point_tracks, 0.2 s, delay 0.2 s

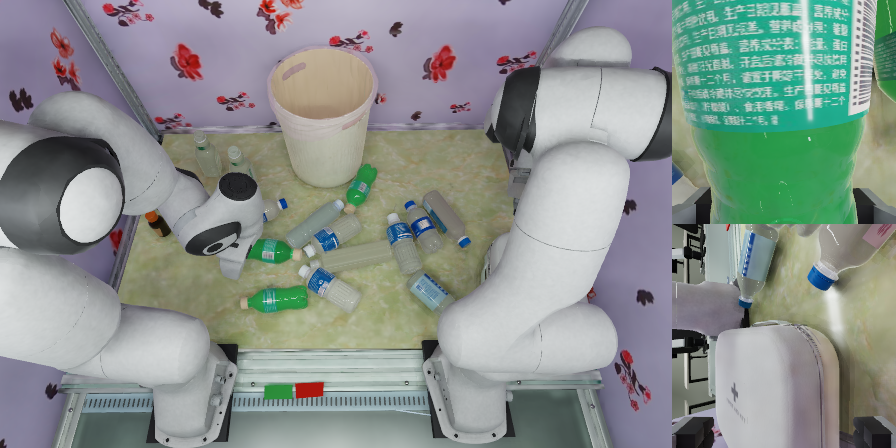R 474 -25 943, -12 98 15, 11 -13 98, 78. L -226 60 946, -16 47 87, -22 84 -49, 60. Camera 938, -2 -48 -87
0: (533.9, 166.0, 0.926)
1: (532.4, 216.1, 0.895)
2: (517.5, 211.9, 0.992)
10: (243.3, 226.0, 0.841)
11: (240.7, 262.1, 0.926)
12: (251.3, 234.4, 0.965)

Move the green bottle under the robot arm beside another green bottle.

0: (534.0, 166.0, 0.926)
1: (532.5, 216.2, 0.895)
2: (517.5, 212.0, 0.992)
10: (236.3, 234.5, 0.882)
11: (234.1, 267.1, 0.969)
12: (245.5, 241.5, 1.005)
